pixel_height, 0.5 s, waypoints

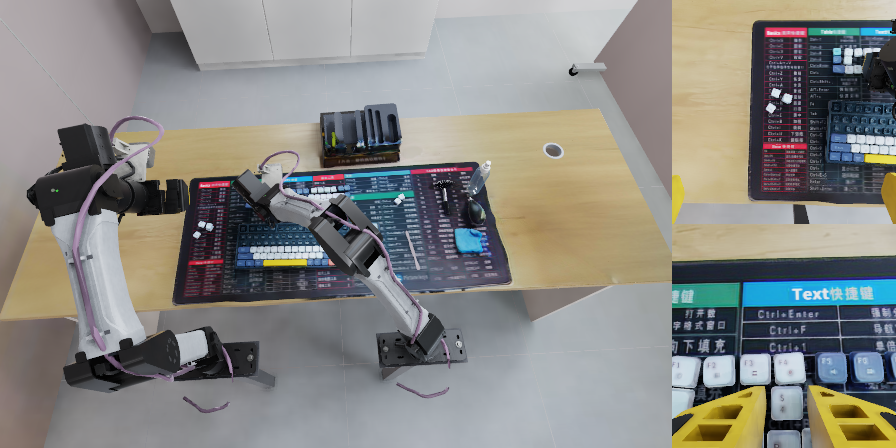R -187 913 558, -4 76 65, 100 0 6, 21. L -370 615 373, -6 87 49, 100 2 8, 94. Camera 936, -1 89 45, 100 1 0

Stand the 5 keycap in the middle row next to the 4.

R282183086509510511507 L154198321
